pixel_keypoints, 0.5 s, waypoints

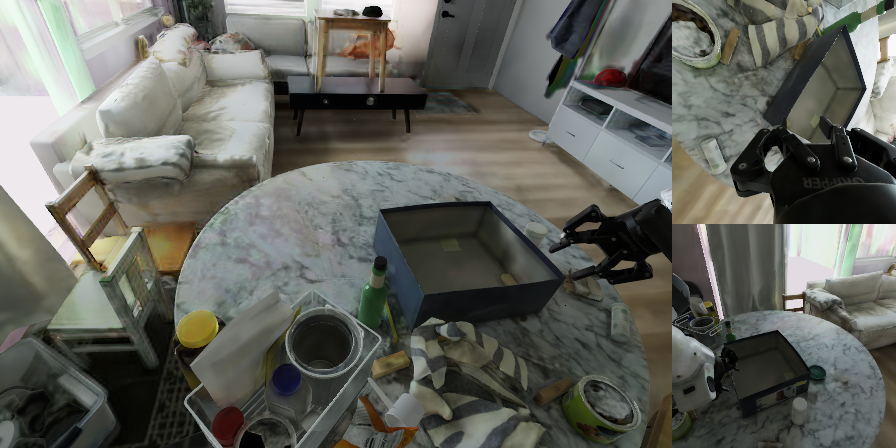R 422 70 609, -49 48 73, -62 -78 8, 60. Camera 585, 5 -78 -63

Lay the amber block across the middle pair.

R690537372658636345624580406
